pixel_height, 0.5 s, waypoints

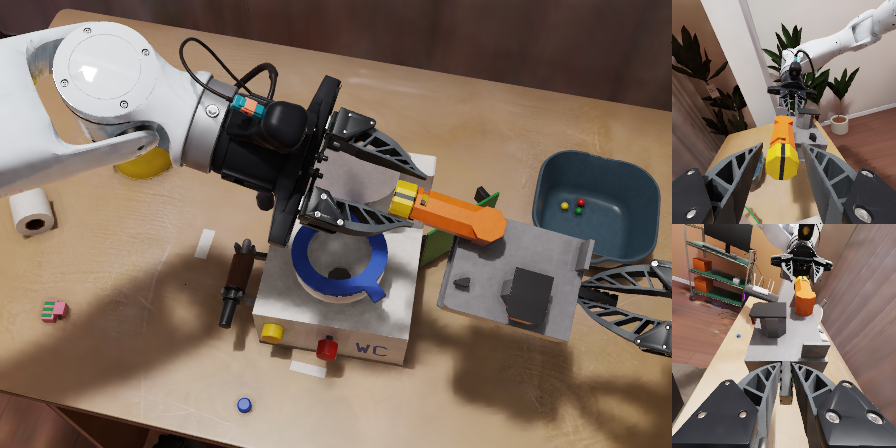R 223 569 264, -84 38 40, 27 -35 90, 12. L 55 508 329, 94 26 -23, -29 25 -92, 44. Camera 809, 0 86 51, 100 0 0

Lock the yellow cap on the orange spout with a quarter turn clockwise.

R591296240500500500488 L371186309503498503504
